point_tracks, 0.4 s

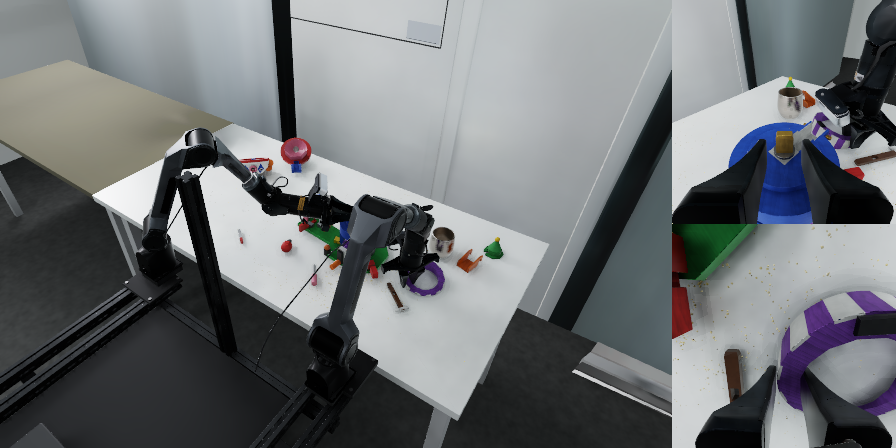R 202 160 1270, -1 77 64, 96 -17 22, 19. L 37 -32 1296, 97 15 19, 5 64 -76, 29. Camera 948, 1 -77 -63
0: (412.7, 249.5, 1.193)
1: (401.1, 281.9, 1.265)
2: (413.8, 279.2, 1.274)
10: (307.9, 206.4, 1.273)
11: (349.5, 218.2, 1.278)
12: (348.2, 207.5, 1.315)

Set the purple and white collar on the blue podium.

0: (413.1, 245.9, 1.186)
1: (403.9, 278.2, 1.261)
2: (412.2, 276.4, 1.266)
10: (305.6, 203.7, 1.270)
11: (347.3, 215.3, 1.276)
12: (345.8, 204.8, 1.313)
